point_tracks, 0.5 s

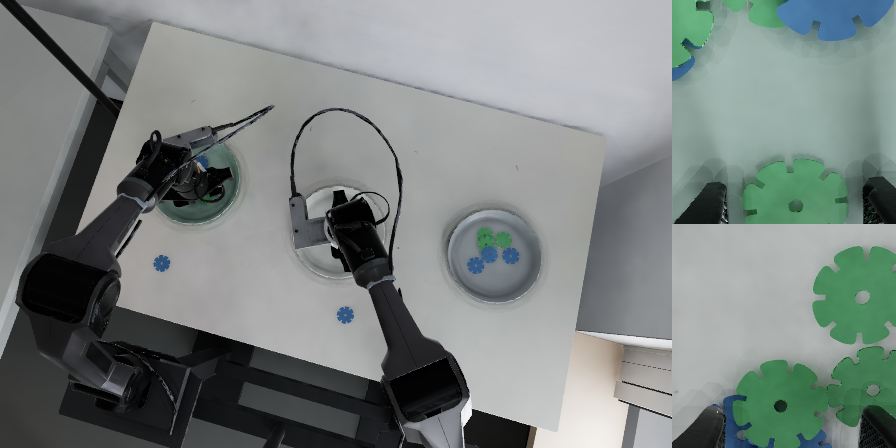R 16 22 958, 0 14 99, -14 -98 14, 43. L -261 -57 993, 0 19 98, 95 -32 6, 43. Camera 986, -1 -16 -99
0: (345.5, 227.1, 0.839)
1: (347.0, 252.0, 0.953)
2: (342.3, 219.5, 0.962)
10: (185.9, 178.1, 0.875)
11: (219.0, 190.2, 0.995)
12: (188.4, 200.1, 0.991)

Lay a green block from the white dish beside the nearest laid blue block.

0: (345.5, 229.6, 0.861)
1: (347.5, 254.8, 0.974)
2: (342.9, 223.0, 0.984)
10: (186.2, 178.9, 0.882)
11: (219.3, 191.0, 1.002)
12: (188.8, 201.2, 0.998)
